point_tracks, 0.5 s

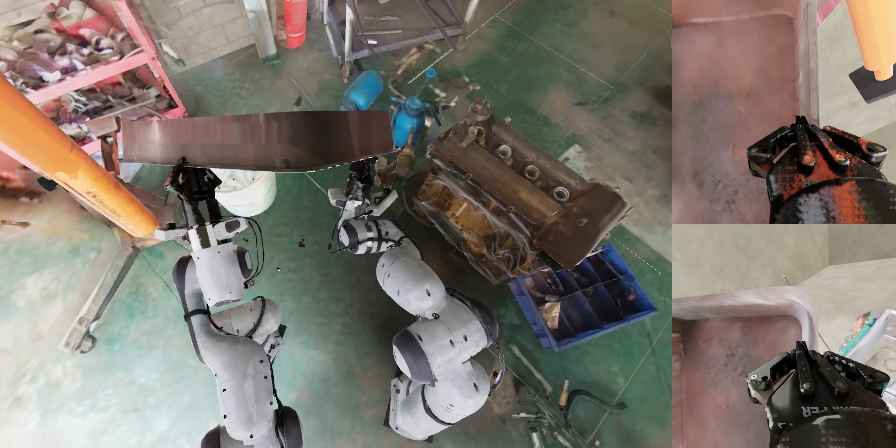R 88 -227 910, 13 -80 -59, 53 -44 72, 5. L -328 -157 734, -27 -96 0, -54 15 -83, 5. Camera 1355, 0 -38 -93
0: (360.9, 178.7, 0.980)
1: (366.6, 141.0, 0.901)
2: (371.0, 138.5, 0.919)
10: (200.2, 204.7, 0.734)
11: (179.9, 151.4, 0.724)
12: (190.3, 151.6, 0.744)

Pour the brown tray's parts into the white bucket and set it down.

0: (366.3, 183.6, 0.959)
1: (374.5, 143.7, 0.888)
2: (378.1, 142.4, 0.903)
10: (200.8, 193.0, 0.707)
11: (185.6, 137.6, 0.707)
12: (194.1, 139.0, 0.724)
